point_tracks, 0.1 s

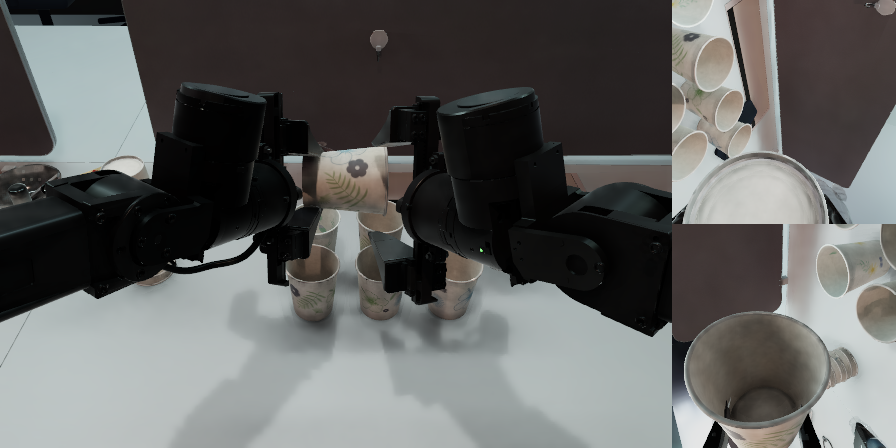R 40 -31 528, -42 -20 89, -1 98 21, 86. L -22 -43 565, 43 -20 88, 0 -98 -22, 55. Camera 583, 0 -76 -65
0: (456.2, 214.0, 0.421)
1: (380.3, 134.1, 0.516)
2: (377.7, 245.3, 0.539)
10: (246.5, 199.9, 0.459)
11: (314.4, 143.5, 0.556)
12: (314.9, 217.1, 0.573)

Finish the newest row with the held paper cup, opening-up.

0: (431.7, 202.5, 0.451)
1: (363.5, 127.3, 0.545)
2: (361.6, 234.2, 0.569)
10: (246.4, 199.8, 0.459)
11: (314.4, 146.4, 0.557)
12: (314.8, 214.3, 0.572)
